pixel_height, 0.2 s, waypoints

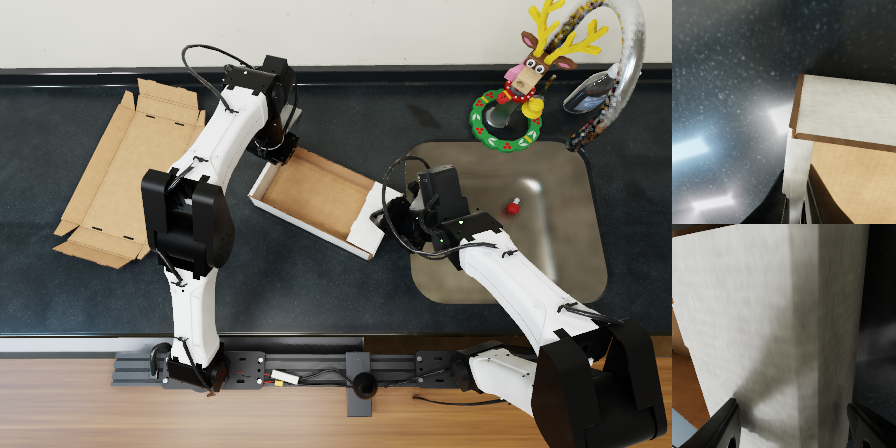R 86 716 196, -56 79 24, 69 61 -39, 54. L -143 730 351, -7 100 0, 89 6 -45, 9. Camera 780, -1 96 26, 100 1 0

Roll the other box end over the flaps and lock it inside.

R379218067498499484499 L276159050500500499491
